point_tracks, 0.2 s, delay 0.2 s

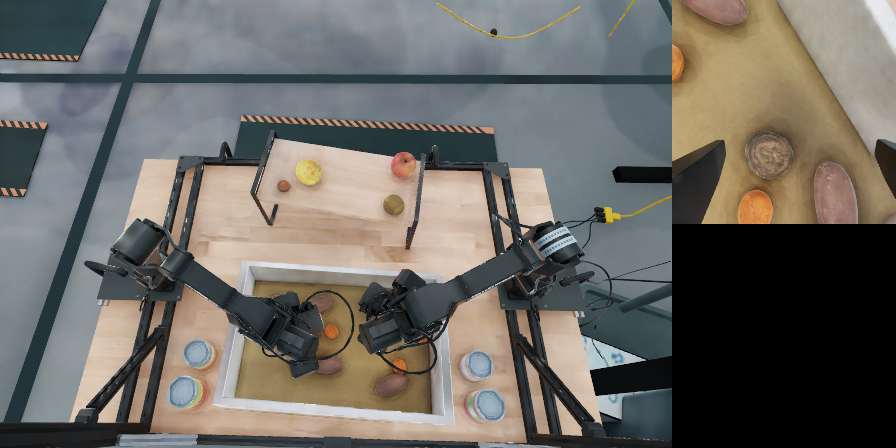R 105 192 920, -25 6 97, 57 -79 20, 79. L -68 270 968, 40 29 87, -32 -84 43, 57. Camera 1013, 0 -45 -89
0: (402.8, 315.3, 0.804)
1: (369.5, 325.2, 0.910)
2: (393.1, 289.5, 0.930)
10: (282.8, 332.5, 0.863)
11: (303.5, 320.2, 0.984)
12: (312.8, 350.9, 0.951)

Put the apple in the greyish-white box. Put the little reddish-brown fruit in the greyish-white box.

0: (397.6, 252.6, 0.775)
1: (372.9, 275.0, 0.885)
2: (395.4, 237.3, 0.901)
10: (283.3, 300.0, 0.809)
11: (299.0, 292.0, 0.933)
12: (307.9, 323.9, 0.902)
